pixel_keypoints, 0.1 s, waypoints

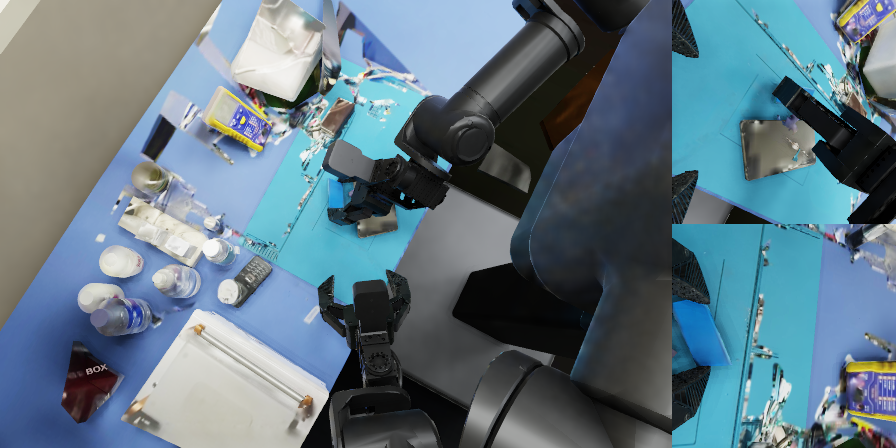R 0 -56 874, -49 2 87, 32 -92 20, 58. L 43 83 817, -7 -56 82, 99 -10 2, 95. Camera 869, 0 -18 -98

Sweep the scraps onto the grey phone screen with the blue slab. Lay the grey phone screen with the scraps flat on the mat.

R536448503501471508507445500 L531636500553561501492570499
